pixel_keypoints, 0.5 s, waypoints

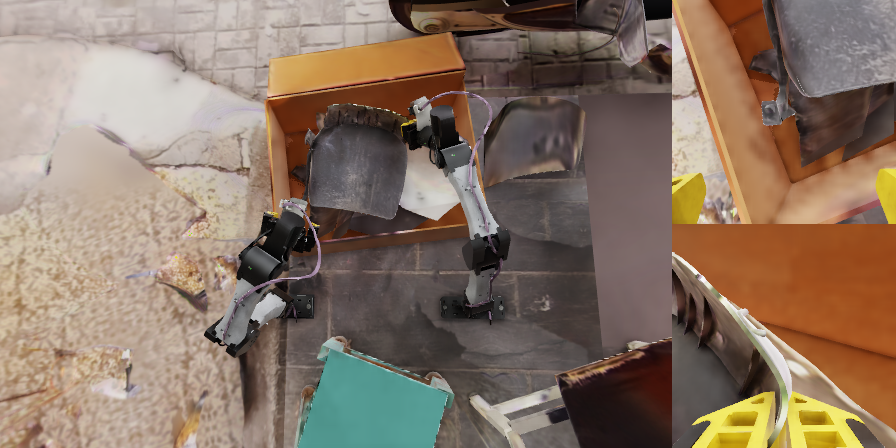R 208 -288 1251, -48 -46 74, 85 -45 27, 5. L -114 -6 1129, 12 -44 89, 96 27 0, 89. Camera 1443, -8 -18 -98

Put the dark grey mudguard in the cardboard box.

R593386543563375543567372542 L447529500478506500437488500
